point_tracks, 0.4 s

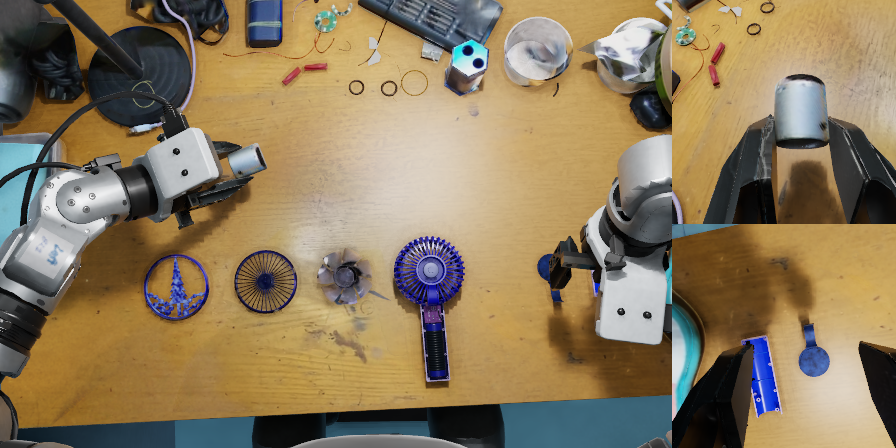R 247 61 609, 3 53 85, -99 -10 10, 59. L -102 -61 651, 74 -28 62, 38 93 -3, 28. Camera 714, -6 -12 -99
0: (636.7, 221.4, 0.507)
1: (632.4, 291.6, 0.605)
2: (548.7, 282.3, 0.613)
10: (128.8, 194.2, 0.577)
11: (246.1, 186.7, 0.650)
12: (229.1, 144.3, 0.651)

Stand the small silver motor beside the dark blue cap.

0: (660.1, 217.3, 0.498)
1: (644.0, 290.7, 0.598)
2: (560.3, 268.1, 0.608)
10: (167.7, 208.6, 0.569)
11: (273.6, 196.3, 0.652)
12: (266.1, 157.6, 0.642)
